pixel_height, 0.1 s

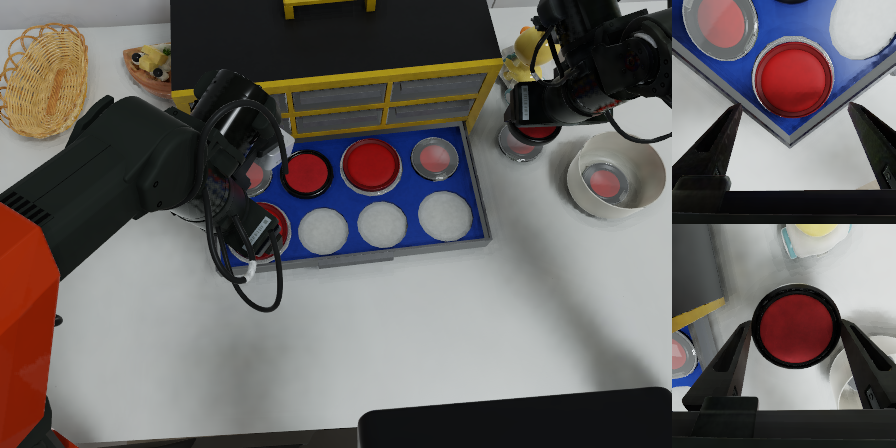R 260 586 358, -1 94 34, 100 0 5, 68. L -105 571 203, 11 98 13, 80 -1 -61, 84. Camera 656, 0 94 34, 100 0 0

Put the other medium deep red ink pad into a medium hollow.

R532125085499484500485 L221225102499499500499
